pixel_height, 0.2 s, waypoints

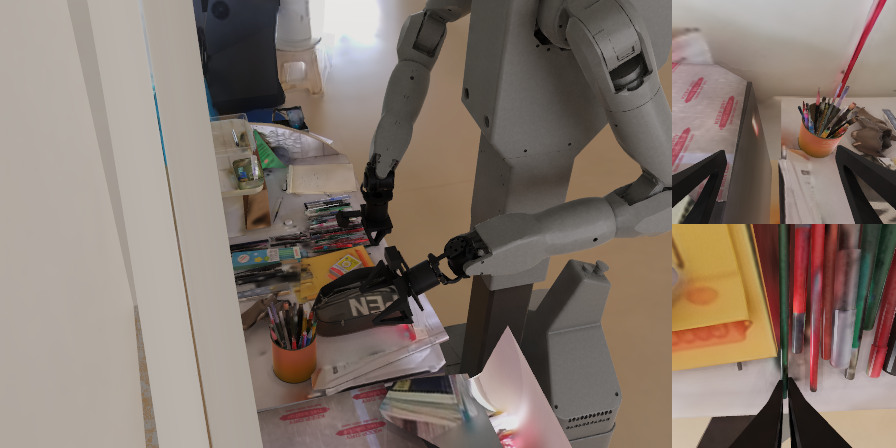R 102 1456 1684, -3 100 -1, -18 1 98, 4. L 72 1213 1207, -88 43 -22, -24 0 97, 89. Base. Head -25 62. Camera 1469, 0 64 77, 100 0 0

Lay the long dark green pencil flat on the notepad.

R376241018500500500496 L371304256500500500499
